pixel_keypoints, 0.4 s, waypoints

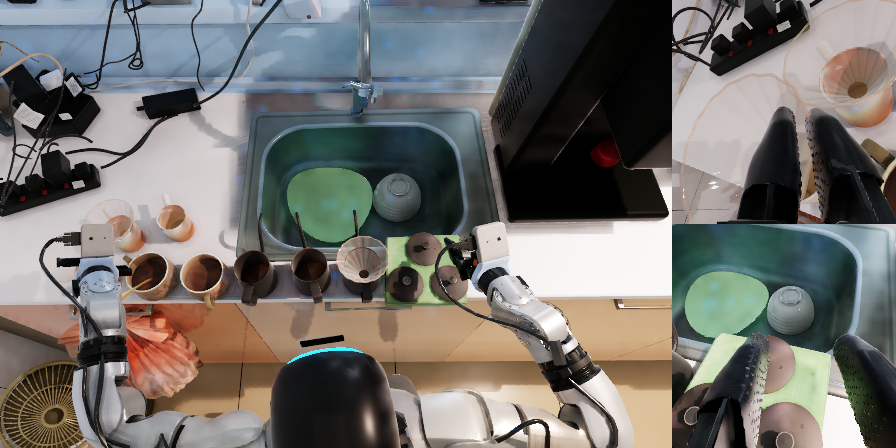R 227 29 761, -22 -55 81, 97 -23 10, 39. L -458 45 797, -51 -43 75, 83 -1 56, 7. Camera 862, -3 -44 -90

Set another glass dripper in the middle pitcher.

R660590500609531500641518501 L262584489263532488250533493
